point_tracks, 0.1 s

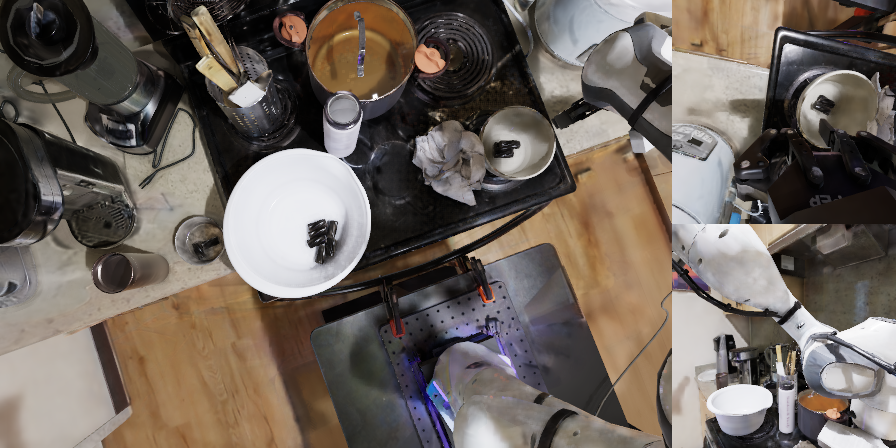R 441 -203 778, -10 11 99, -86 49 -15, 34. Camera 916, 0 -7 -100
0: (616.2, 90.4, 0.659)
1: (577.8, 111.4, 0.782)
2: (555.9, 124.3, 0.774)

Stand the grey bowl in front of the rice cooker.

0: (609.3, 90.7, 0.675)
1: (572.9, 112.6, 0.798)
2: (551.2, 124.2, 0.790)
